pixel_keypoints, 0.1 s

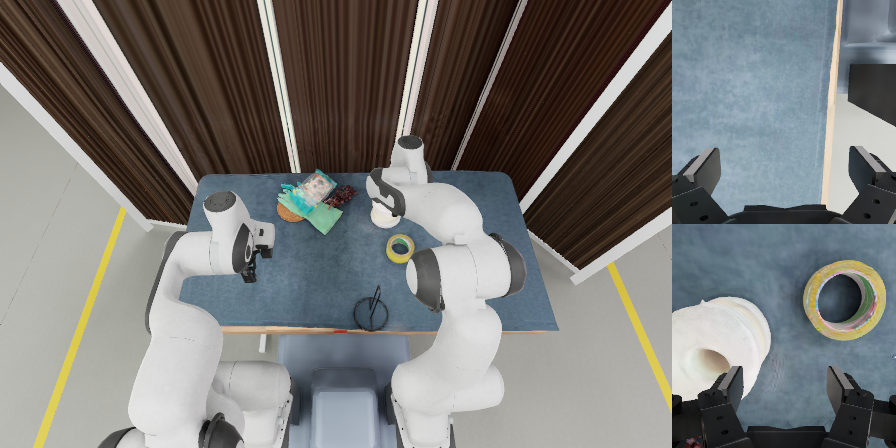R 213 -64 1269, 2 51 86, -10 86 -50, 58. L -237 121 1039, 4 52 85, 3 85 -52, 85. Camera 1263, -2 -51 -86

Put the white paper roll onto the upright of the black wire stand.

R559438532556456527555478532
